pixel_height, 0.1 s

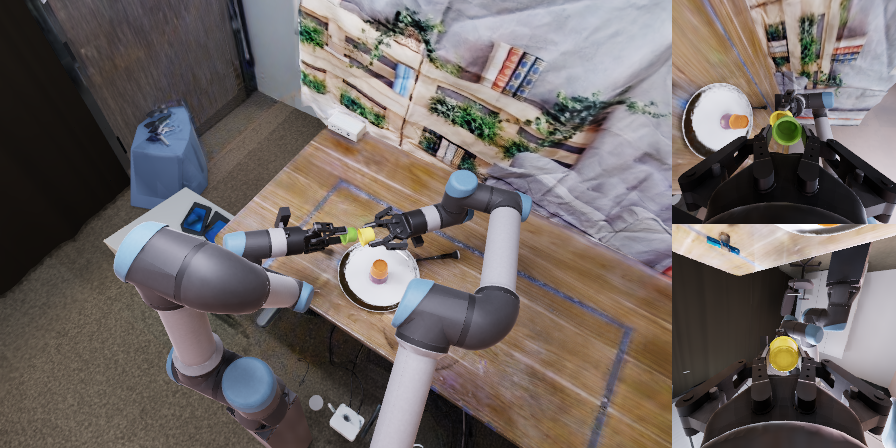R 98 1029 648, -95 0 -31, 30 11 -95, 41. L 5 994 624, 92 26 28, 28 -96 -3, 46. Camera 1262, 0 83 55, 100 0 0

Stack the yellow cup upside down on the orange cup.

R377237222511501467460 L338236268500500500491
